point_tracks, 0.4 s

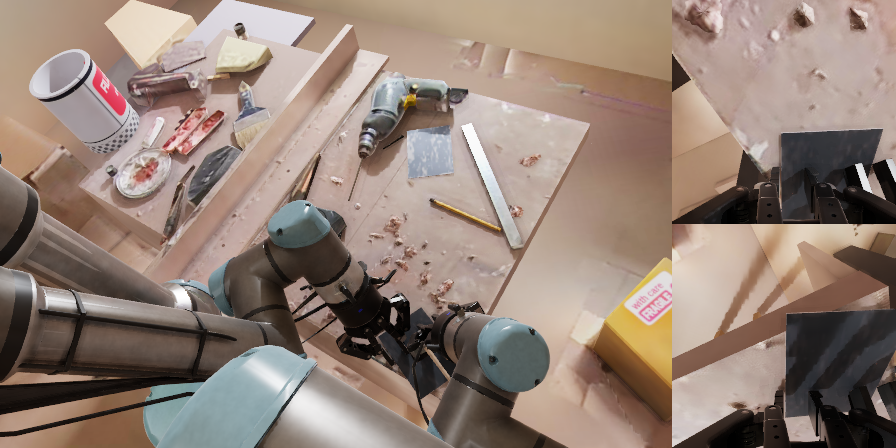R 160 171 872, -13 9 99, -85 50 -15, 26. L 99 213 865, 51 70 50, 81 -59 0, 26. Camera 858, -26 -51 -82
0: (456.0, 334.5, 0.753)
1: (441.8, 318.5, 0.875)
2: (419.3, 333.1, 0.868)
10: (360.1, 307.2, 0.805)
11: (406.3, 343.4, 0.865)
12: (384.0, 359.8, 0.865)

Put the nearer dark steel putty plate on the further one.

0: (457.8, 332.9, 0.754)
1: (443.3, 316.8, 0.876)
2: (421.1, 331.3, 0.869)
10: (358.7, 308.4, 0.805)
11: (405.1, 344.5, 0.865)
12: (382.5, 361.1, 0.865)
